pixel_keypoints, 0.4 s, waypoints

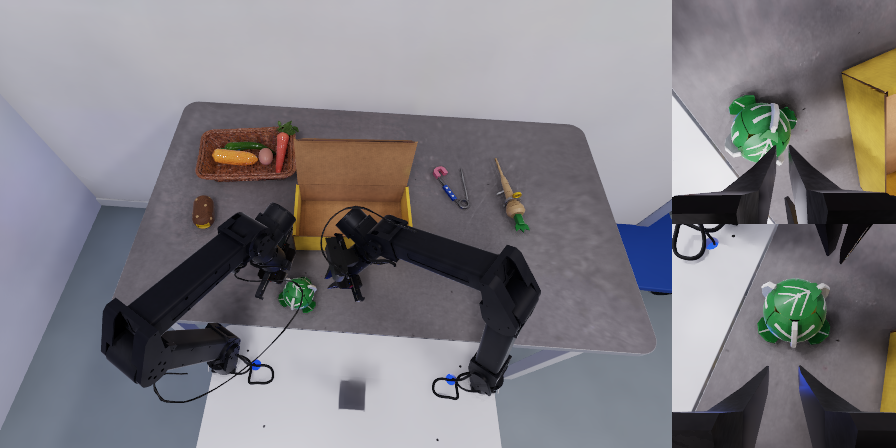R -13 138 925, -55 55 62, -26 -82 50, 25. L -119 112 908, 19 40 90, 37 -88 31, 10. Camera 957, 2 -50 -86

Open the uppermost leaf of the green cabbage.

R516549508489596511485575507 L432544500451563498448576499
